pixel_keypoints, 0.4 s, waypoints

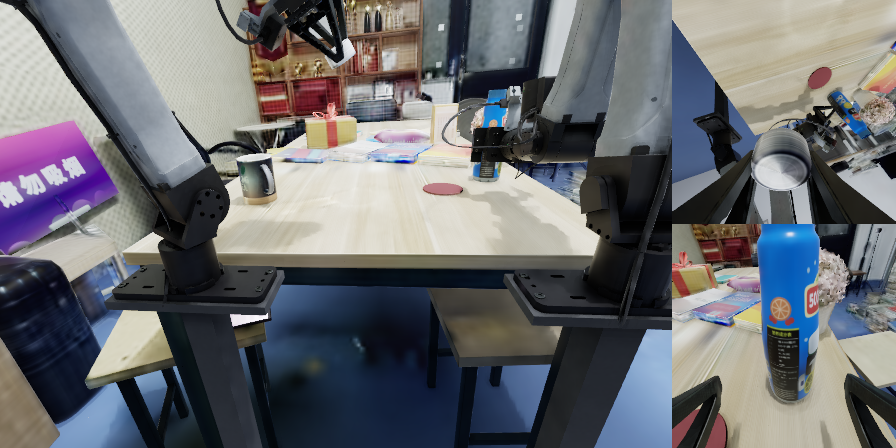R 356 -173 677, 12 -23 97, 99 2 -11, 96. L 2 -260 453, 54 69 49, 21 -67 71, 41. Camera 231, -6 -91 -40

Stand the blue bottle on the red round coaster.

R687381512634384512692380505 L452121501503235469500240533
